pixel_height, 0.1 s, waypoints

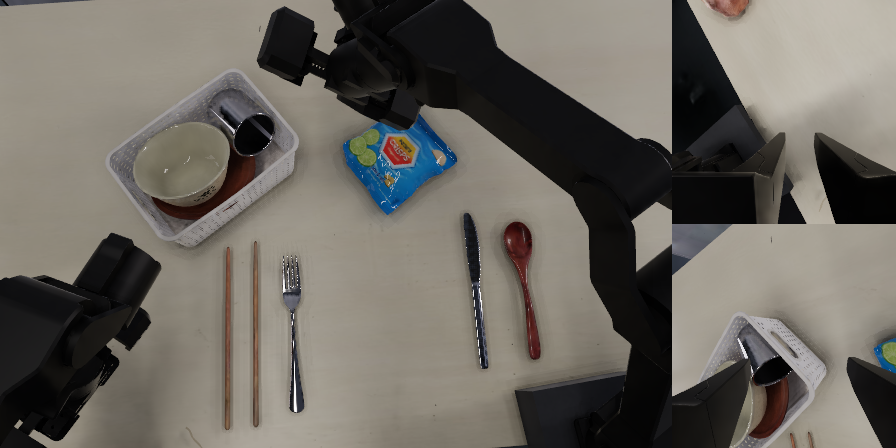R -20 604 336, -44 84 31, 85 50 -17, 63. L -283 623 -14, -40 90 -17, 43 35 83, 19. Camera 769, 0 96 26, 100 0 0

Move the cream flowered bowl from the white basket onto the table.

R232153130499479479501 L066394145500500500501
